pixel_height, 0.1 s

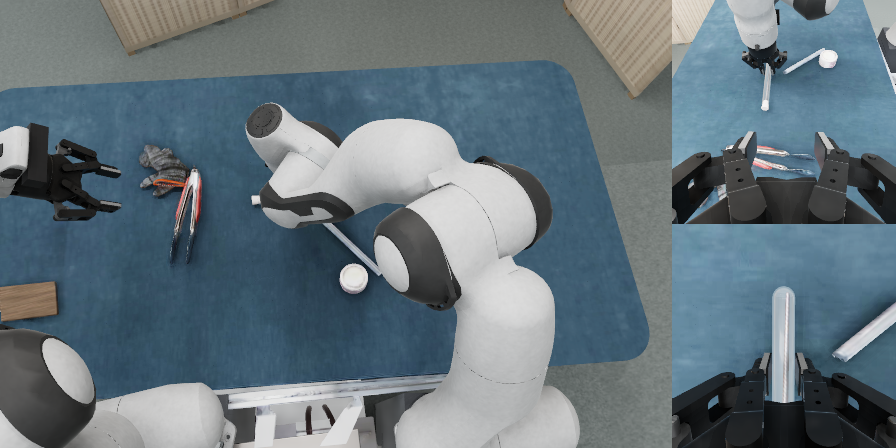R -36 1133 485, 23 97 2, 11 -1 -99, 21. L -378 877 378, 70 71 11, 13 2 -99, 52. Camera 1162, 1 94 34, 100 -1 0

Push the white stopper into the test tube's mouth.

R313191027500500500479 L110192287499501499500
